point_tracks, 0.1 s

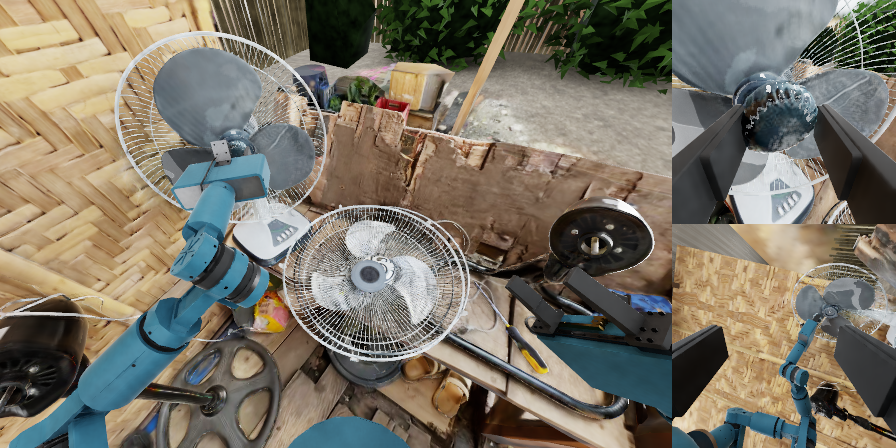R 254 75 278, -70 -69 18, -7 32 94, 71. L -214 -147 493, -17 -62 76, 98 -18 7, 42. Camera 727, -7 -65 -76
0: (638.2, 365.7, 0.256)
1: (586.7, 283.0, 0.235)
2: (514.8, 288.0, 0.321)
10: (225.6, 182.7, 0.401)
11: (251.3, 153.4, 0.495)
12: (222.3, 158.0, 0.491)

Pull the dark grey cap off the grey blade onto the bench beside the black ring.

0: (638.1, 365.7, 0.256)
1: (586.9, 282.9, 0.234)
2: (514.5, 288.1, 0.321)
10: (226.6, 180.9, 0.373)
11: (252.5, 150.5, 0.467)
12: (224.8, 154.9, 0.464)
